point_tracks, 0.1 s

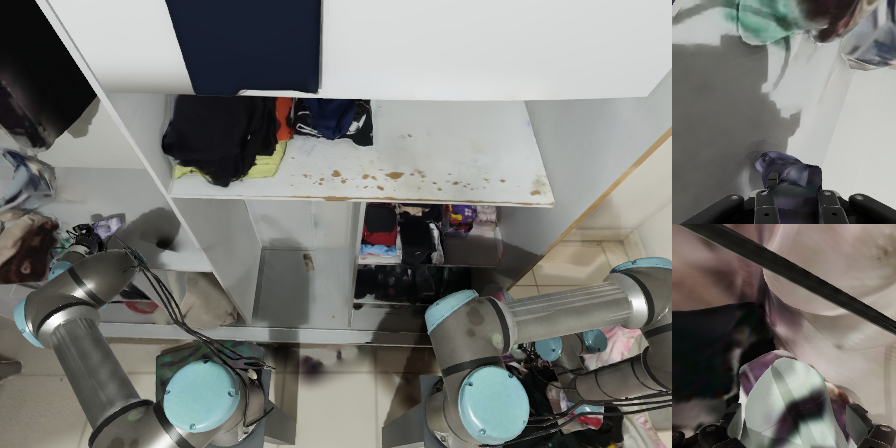R 660 454 1413, -30 38 88, 38 -79 47, 88. L -870 24 1434, -20 -44 88, -37 -79 -48, 29. Camera 842, 0 -51 -86
0: (545.5, 346.9, 1.308)
1: (517.6, 364.9, 1.388)
2: (522.4, 336.5, 1.439)
10: (85.3, 246.8, 1.329)
11: (92.5, 225.3, 1.422)
12: (101.4, 235.9, 1.446)

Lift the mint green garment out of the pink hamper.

0: (542.7, 347.1, 1.319)
1: (515.2, 365.0, 1.398)
2: (519.9, 336.9, 1.449)
10: (87.5, 248.9, 1.340)
11: (97.3, 230.6, 1.440)
12: (100.9, 234.9, 1.450)
